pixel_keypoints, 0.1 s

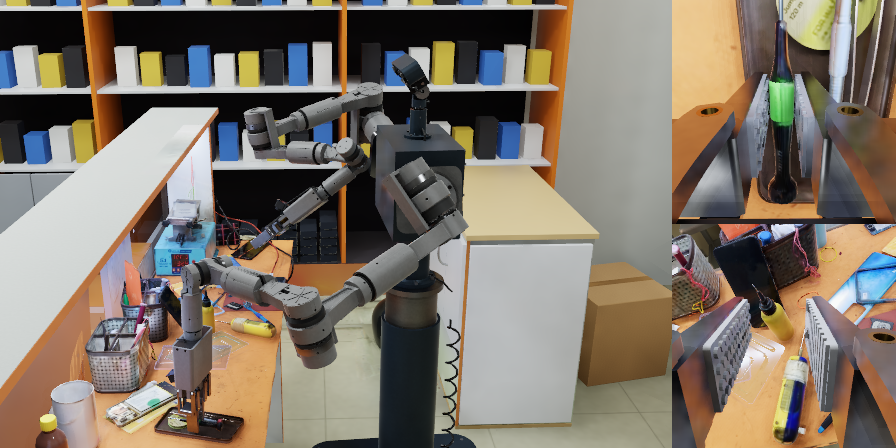R -193 44 1895, -78 60 17, 16 -8 98, 28. L -285 401 1528, -4 93 35, 27 -33 90, 13. Base. Camera 929, 0 -94 -34

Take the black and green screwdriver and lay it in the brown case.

R461483500422527498427525502 L359720501363790499358802503 B500500500
